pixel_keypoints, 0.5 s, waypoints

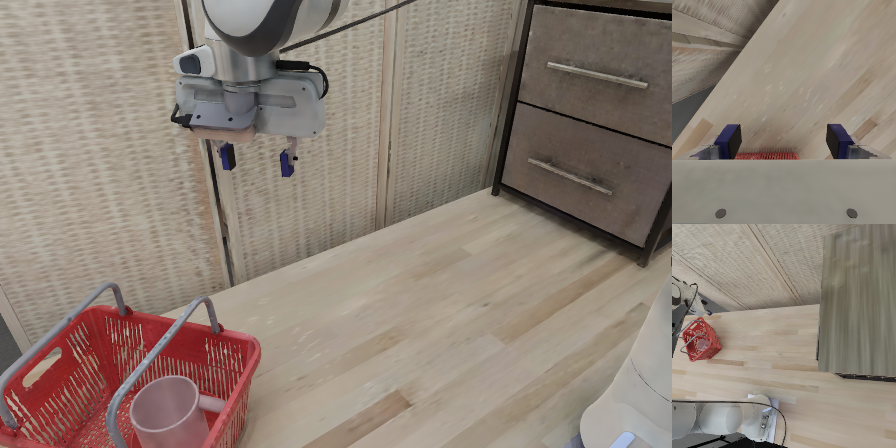R -112 -86 647, 2 84 54, 96 13 -24, 79. Camera 566, -2 -85 -53

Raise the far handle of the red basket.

R422277513398399512464409511
